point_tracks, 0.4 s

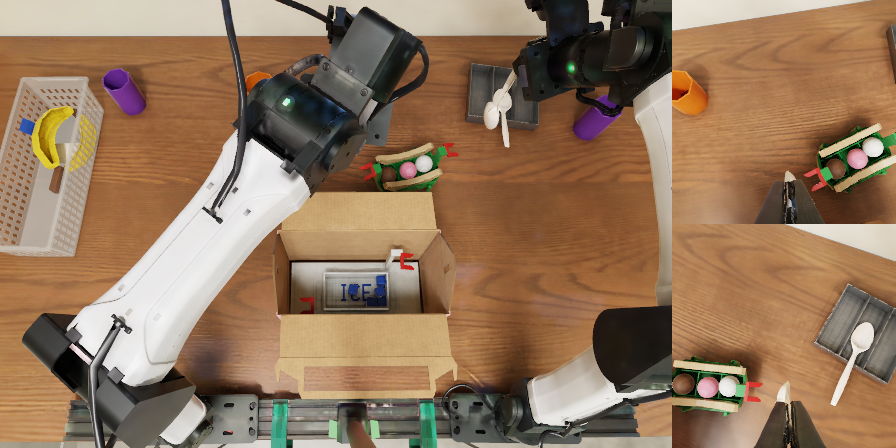R 252 -213 602, -23 -27 93, 92 -36 13, 3. L 18 -158 567, 9 -40 91, 99 16 -3, 3. Camera 788, 1 -33 -94
0: (589.5, 59.7, 0.490)
1: (514.1, 69.3, 0.600)
2: (529.0, 64.0, 0.603)
10: (342.5, 117.7, 0.458)
11: (358.8, 101.6, 0.567)
12: (340.7, 98.9, 0.567)

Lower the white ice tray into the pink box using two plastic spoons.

0: (561.6, 90.1, 0.541)
1: (495.7, 95.0, 0.652)
2: (507.3, 90.6, 0.655)
10: (350.4, 145.6, 0.523)
11: (358.0, 128.7, 0.634)
12: (344.0, 127.5, 0.634)
